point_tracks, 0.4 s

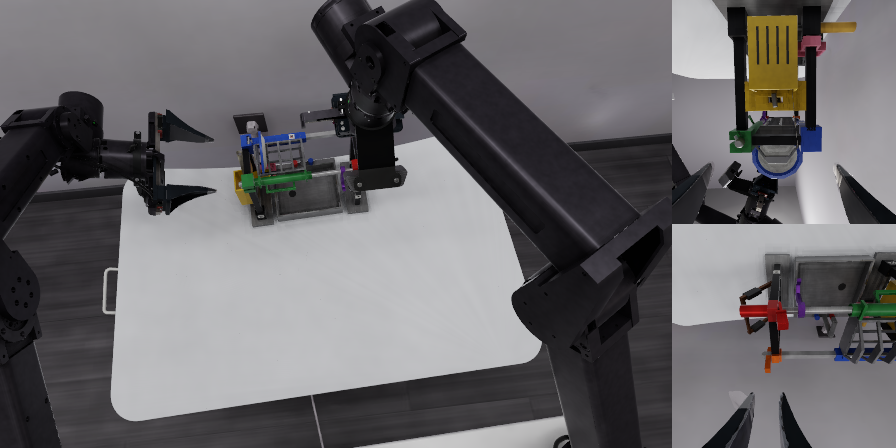R 37 -142 613, -4 4 100, -99 14 -5, 18. L -203 -94 676, 92 0 40, -15 -92 35, 87. Camera 743, 0 -37 -93
0: (372.9, 96.7, 0.493)
1: (375.2, 122.8, 0.614)
2: (348.7, 126.2, 0.612)
10: (121.6, 159.3, 0.628)
11: (205.4, 135.0, 0.694)
12: (208.5, 194.7, 0.657)

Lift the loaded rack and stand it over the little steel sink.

0: (371.7, 97.2, 0.493)
1: (374.3, 123.3, 0.614)
2: (348.0, 126.5, 0.612)
10: (116.2, 161.5, 0.628)
11: (200.5, 137.0, 0.695)
12: (203.4, 196.4, 0.655)
